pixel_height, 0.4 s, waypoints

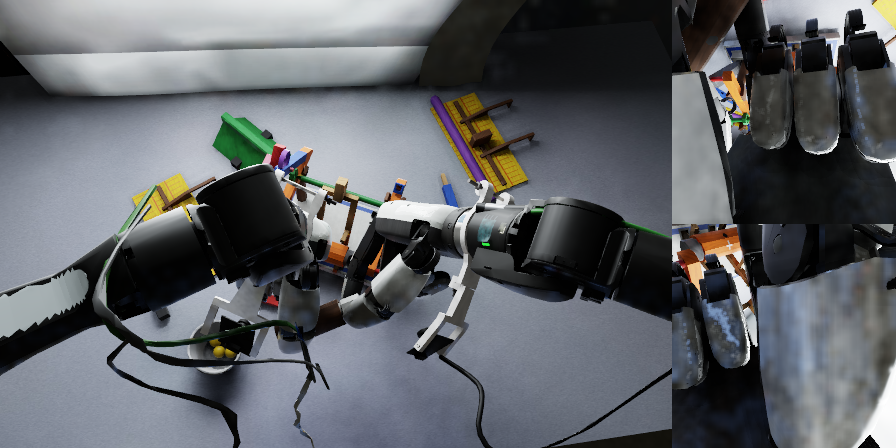R 16 579 156, -82 36 -45, 9 -68 -72, 20, tips 23 96 79, 27 53 85, 23 74 8, 40 72 -2, 58 70 -13. L -45 595 132, 39 70 -59, -9 67 74, 26, tips 34 -97 69, 36 -49 77, 15 -76 6, 30 -74 -6, 46 -72 -18. Camera 744, 0 92 40, 100 0 0

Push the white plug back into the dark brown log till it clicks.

R348308165500499500480t500500500 L295332150500500497474t500500500i500500500m500500500
